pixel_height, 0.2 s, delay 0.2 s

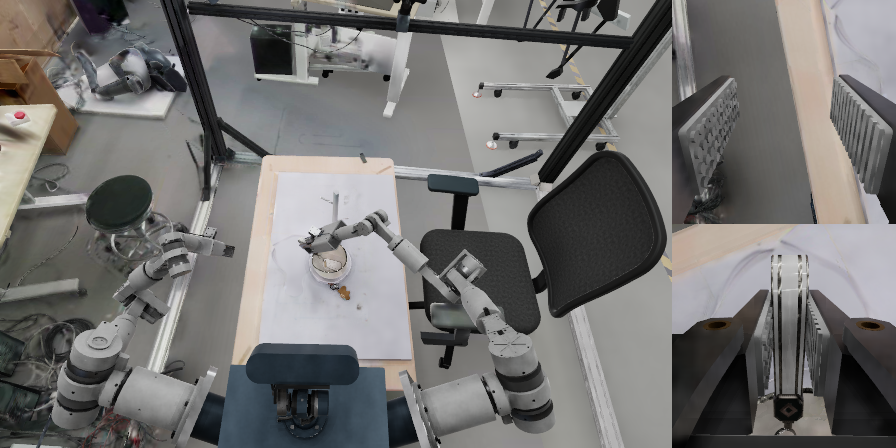R -74 1188 708, -57 77 29, 46 0 89, 14. L -321 1041 593, 7 90 43, 98 1 -19, 47. Camera 1326, 2 83 55, 100 -3 0

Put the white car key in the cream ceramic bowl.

R305244138500500500522 L220250283500500500501
